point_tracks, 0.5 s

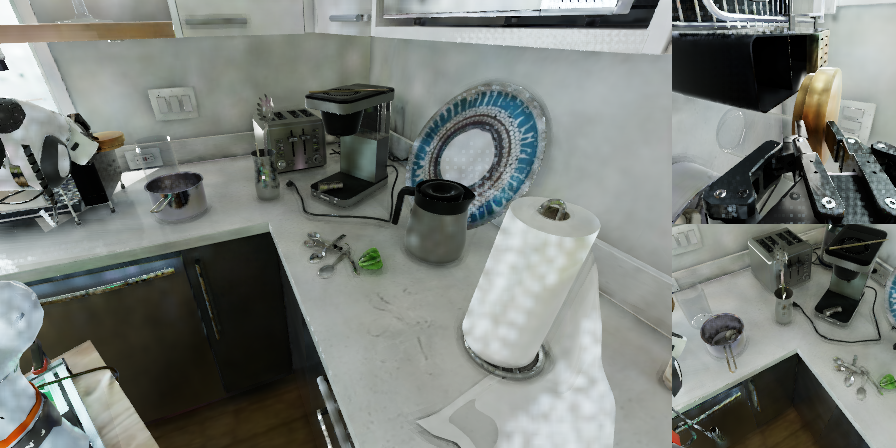R -695 -230 943, -22 -9 97, -14 -98 -12, 24. Camera 527, -1 -85 -53
0: (70.6, 136.8, 0.826)
1: (96.0, 151.7, 0.946)
2: (92.4, 136.1, 0.940)

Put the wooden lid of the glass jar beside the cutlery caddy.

0: (48.8, 140.6, 0.785)
1: (75.6, 150.7, 0.902)
2: (73.6, 143.3, 0.899)
